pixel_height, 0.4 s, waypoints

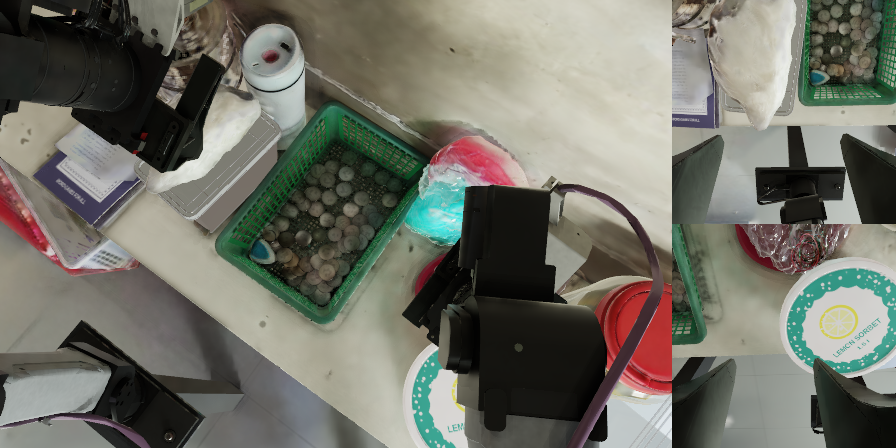R 118 571 68, 18 95 27, 78 4 -63, 58. L -173 475 253, 29 87 39, 82 -1 -58, 87. Camera 795, -1 95 30, 100 1 0

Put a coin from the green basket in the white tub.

R390270195501508501489
